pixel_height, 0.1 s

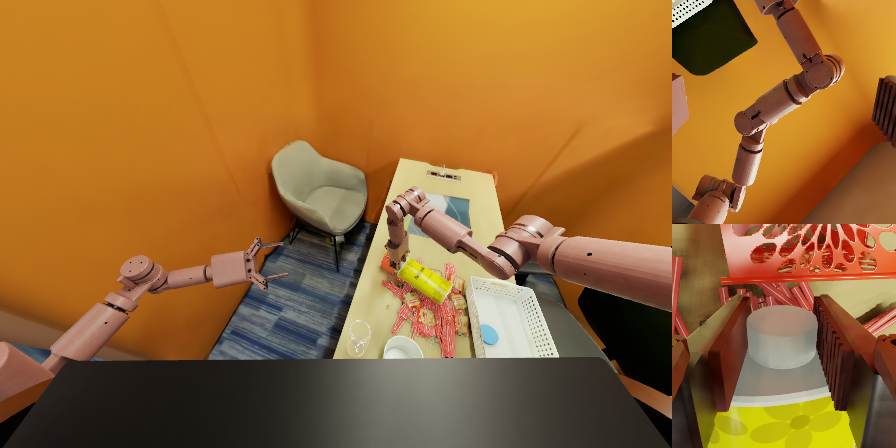R 252 725 463, 28 96 9, 64 -26 72, 30. L -143 510 347, 97 0 23, -19 -57 80, 81. Base. Camera 795, 0 73 69, 100 0 0

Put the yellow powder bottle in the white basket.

R402262089500500500470 L286259285500500500501 B500500500
